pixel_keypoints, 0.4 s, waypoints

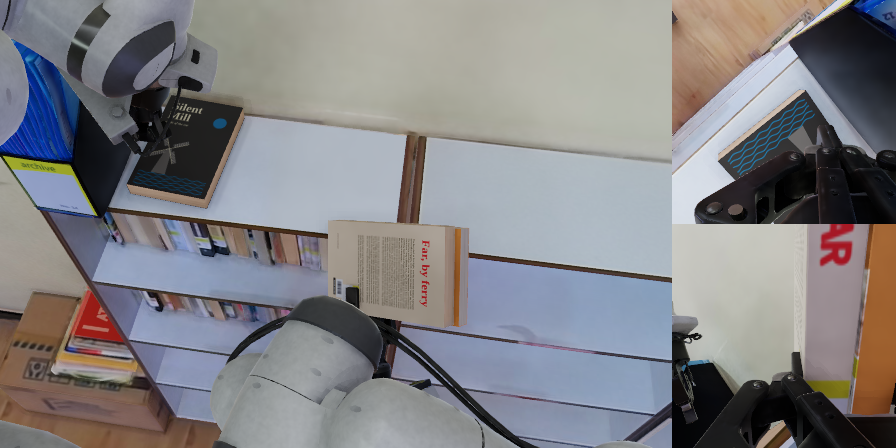R 43 104 1044, -3 -100 -4, 64 -5 77, 52. L -300 -132 1004, -33 46 82, -61 -77 18, 0. Camera 1210, 0 -55 -84

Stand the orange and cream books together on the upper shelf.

R504797534494685568512683527 L331287595307341580308355579
